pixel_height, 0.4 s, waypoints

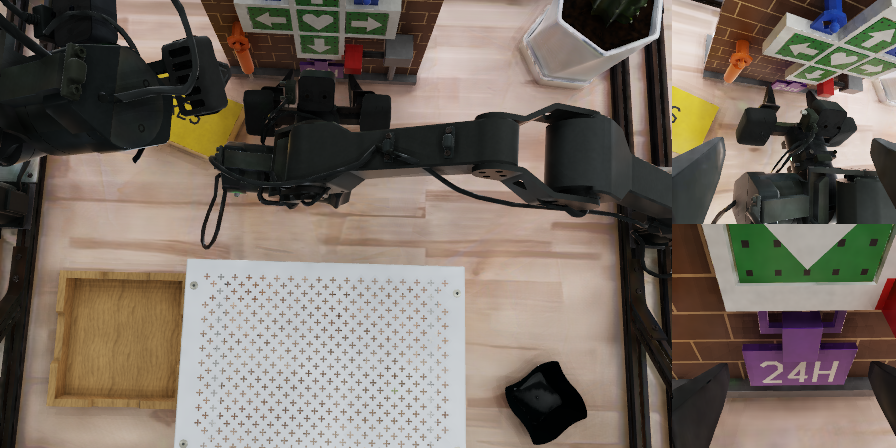R -21 670 297, 4 45 89, 100 0 -4, 74. L -136 454 200, 41 77 49, 89 -46 -3, 75. Camera 742, 0 99 14, 100 0 0

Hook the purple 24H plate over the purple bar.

R330105104487500511501 L189080288500500500501
